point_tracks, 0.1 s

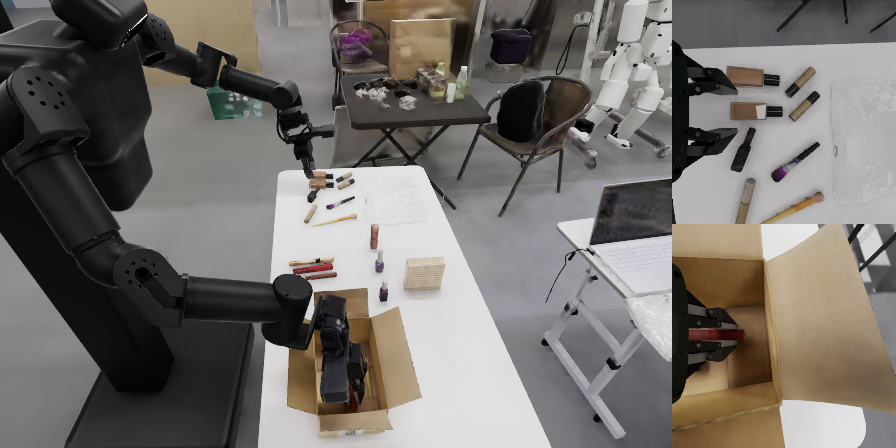R 36 367 834, 22 88 42, -97 17 15, 16. L -94 -196 1463, 24 75 61, -5 64 -77, 47. Camera 860, 0 -77 -64
0: (340.8, 354.1, 0.783)
1: (361.0, 395.2, 0.831)
2: (344.4, 396.8, 0.836)
10: (301.5, 143.5, 1.389)
11: (310.0, 176.6, 1.437)
12: (311.9, 167.0, 1.488)

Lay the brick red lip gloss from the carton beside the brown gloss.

0: (339.6, 345.5, 0.761)
1: (356.8, 388.7, 0.809)
2: (347.4, 389.7, 0.812)
10: (301.5, 143.6, 1.389)
11: (310.1, 176.6, 1.437)
12: (311.9, 167.0, 1.488)
